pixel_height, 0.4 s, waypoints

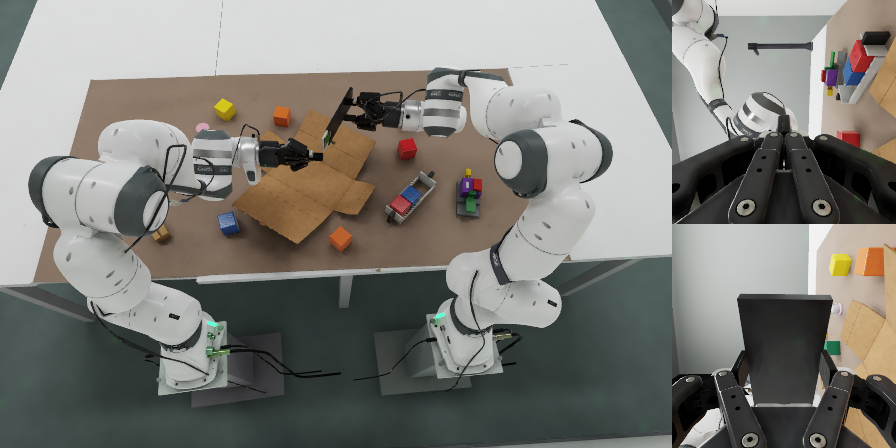R 35 910 812, -99 1 14, 1 100 0, 67. L -42 911 643, 100 -1 -6, 1 100 0, 1. Camera 1111, 1 90 43, 100 -1 0

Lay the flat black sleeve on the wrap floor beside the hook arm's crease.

R346110200500500500459 L327141201499500500499
